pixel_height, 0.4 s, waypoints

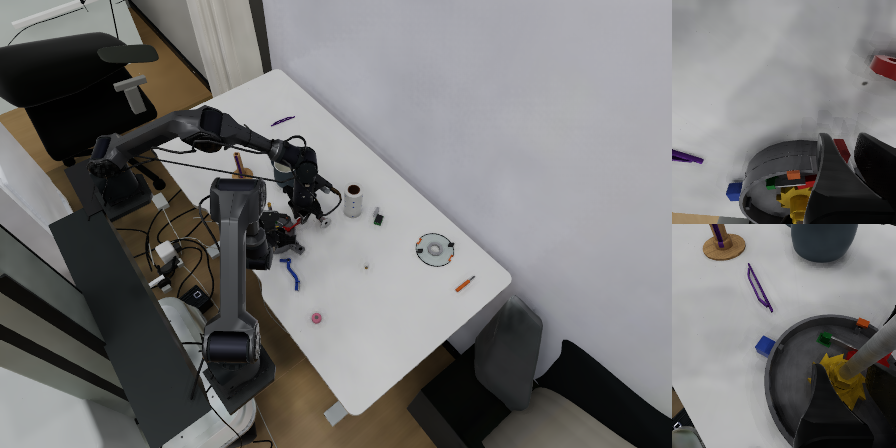R -177 1047 662, 4 64 76, 100 0 -5, 34. L -101 1058 714, -12 99 -12, 73 0 -68, 21. Camera 1095, 0 84 55, 100 0 0

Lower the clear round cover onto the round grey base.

R269237081487507525496 L302211070500501500501
